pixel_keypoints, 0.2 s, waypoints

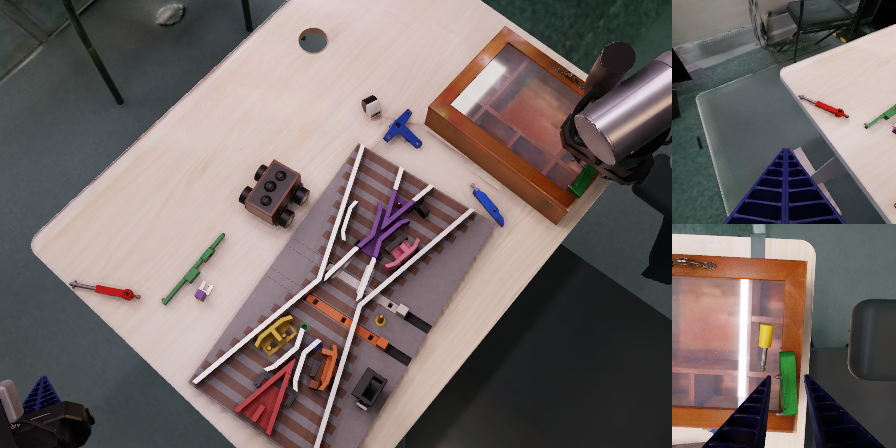R 368 -83 1026, 19 8 98, 80 56 -20, 36. L -365 198 894, -27 -54 80, 94 -31 11, 2. Camera 1024, 0 -34 -94

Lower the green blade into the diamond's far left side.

R770393508740401506771429507 L204849500216733500203741501
